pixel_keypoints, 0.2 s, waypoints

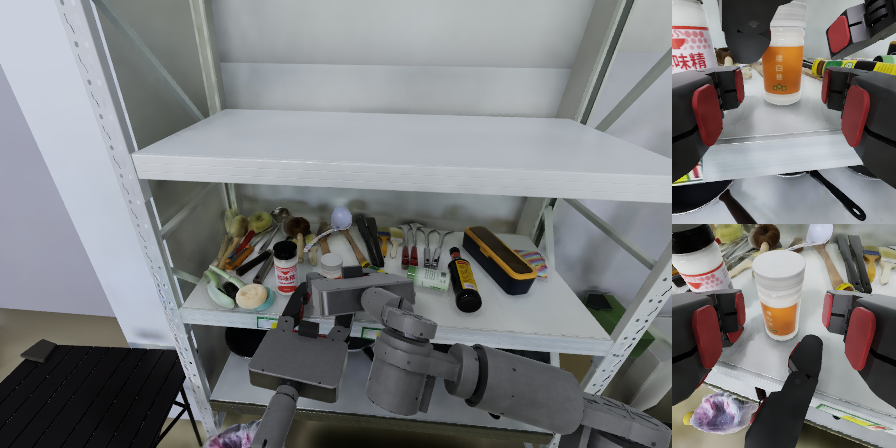R 1 140 836, -20 4 98, 98 -6 20, 106. L -22 186 846, 22 -40 89, 97 17 -17, 106. Base. Camera 623, 1 -87 -50

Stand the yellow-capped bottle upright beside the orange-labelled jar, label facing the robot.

R511591495476585495525578497 L479651496515612496469598496 B500500500
